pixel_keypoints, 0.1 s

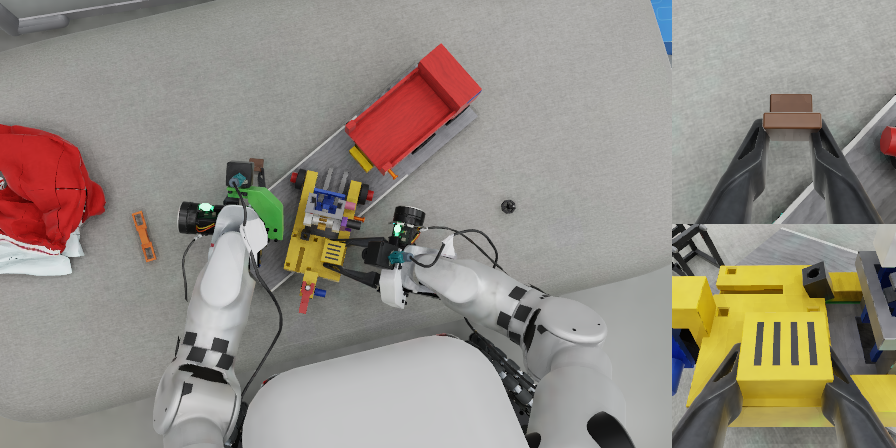R -1 40 972, -93 -16 33, 22 -96 16, 30. L -112 -68 970, 7 -71 70, 100 8 -1, 19. Camera 1023, 1 -9 -100

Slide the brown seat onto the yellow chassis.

R584568500497554502502534498 L401537486422439487408438487
